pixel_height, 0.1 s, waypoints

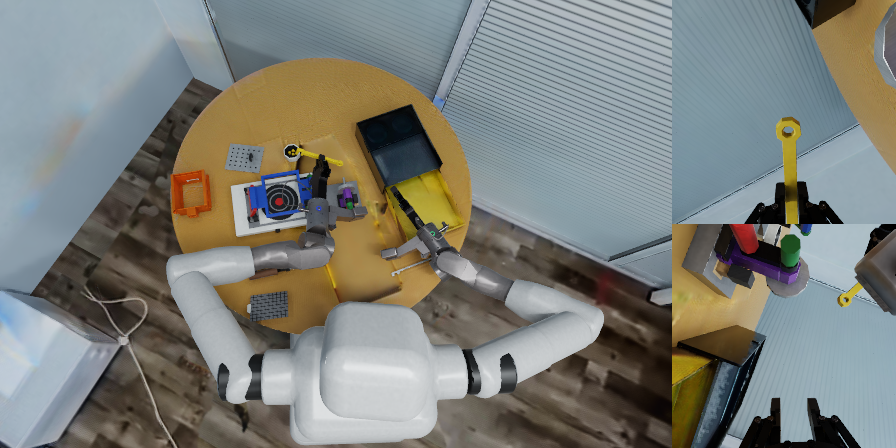R 176 1077 452, -49 11 86, -35 -93 -8, 25. L -44 1015 527, 2 11 99, -45 89 -9, 10. Camera 1227, 0 95 31, 100 0 0

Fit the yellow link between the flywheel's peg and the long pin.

R396192149499500500499 L324167162512479487490
